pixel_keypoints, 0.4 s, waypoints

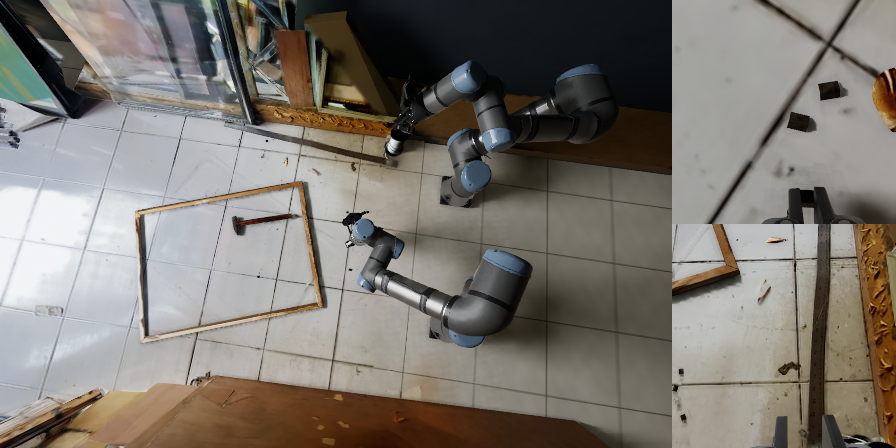R 214 -350 1038, -44 10 89, 16 -97 19, 22. L 100 79 1345, 0 20 98, 90 -42 8, 11. Camera 1368, 0 -20 -98

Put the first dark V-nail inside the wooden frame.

R584329500 L523517469523523471519525472
